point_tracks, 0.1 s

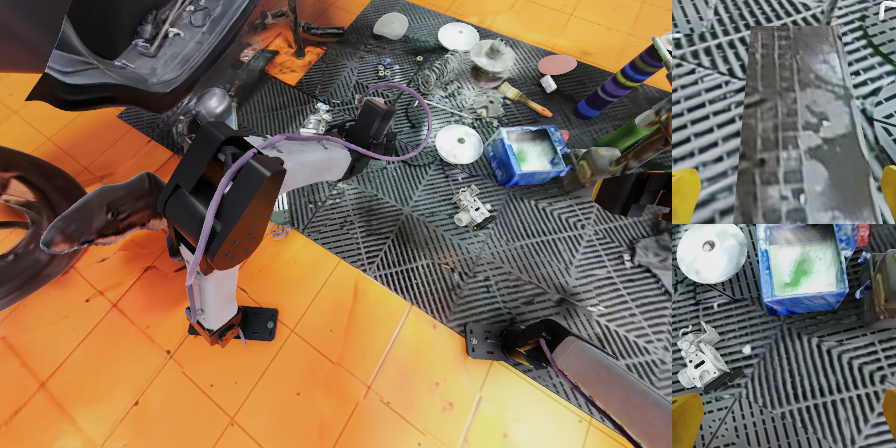R 481 -57 360, 2 -33 94, 100 1 -2, 93. L 86 -236 606, 23 -52 82, 97 19 -15, 93. Camera 574, -3 -30 -95
0: (767.1, 209.2, 0.247)
1: (597.8, 188.6, 0.361)
2: (669.5, 189.4, 0.359)
10: (361.4, 147.7, 0.508)
11: (388.5, 139.9, 0.598)
12: (347.2, 134.3, 0.615)

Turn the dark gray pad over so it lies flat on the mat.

0: (773.1, 210.1, 0.244)
1: (601.1, 188.5, 0.359)
2: (675.0, 190.2, 0.355)
10: (360.2, 153.1, 0.522)
11: (385.9, 145.5, 0.614)
12: (345.4, 139.5, 0.629)
